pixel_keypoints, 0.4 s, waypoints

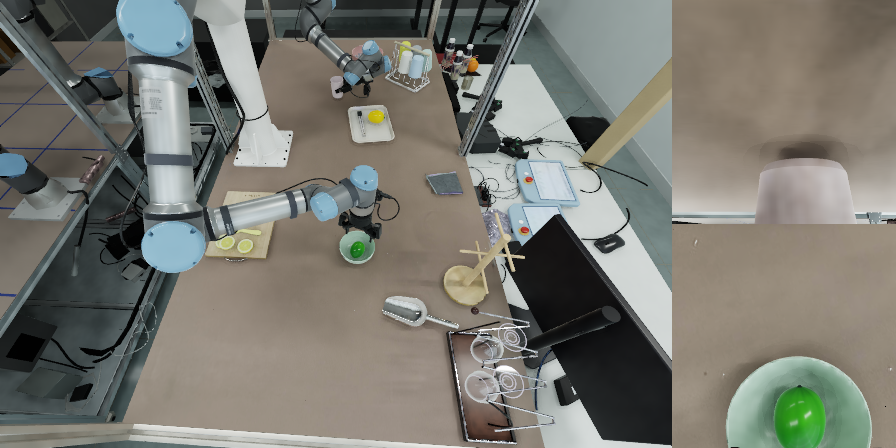R 83 45 1043, 3 56 83, 91 32 -25, 88. L 6 -793 1686, -87 22 44, -7 83 -55, 69. Camera 1009, -3 -56 -83

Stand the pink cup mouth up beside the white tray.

R524490500509511500537526500 L519287503500303507501296495
